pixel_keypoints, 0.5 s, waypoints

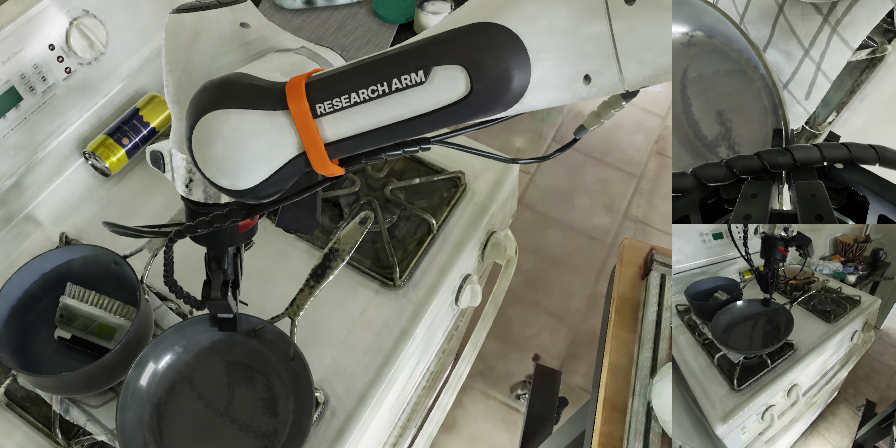R -122 107 729, -4 87 49, 1 -49 87, 5. Camera 785, 0 -55 -84

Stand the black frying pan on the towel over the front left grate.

R344546509361688511363671505
